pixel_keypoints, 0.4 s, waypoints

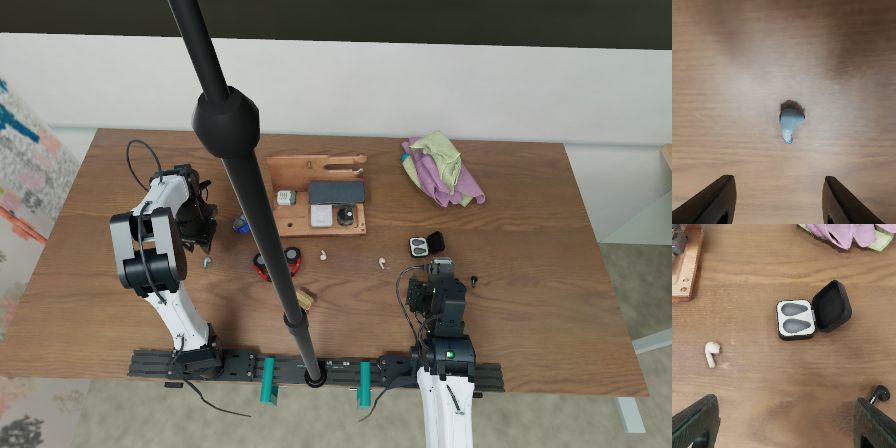R 218 130 912, 5 -44 89, 100 5 -3, 63. L -363 64 1025, -7 64 77, 99 14 -3, 42. Camera 1001, 1 -49 -87

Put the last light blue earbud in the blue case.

R602631500573580499611583500 L355494505380538505354536505
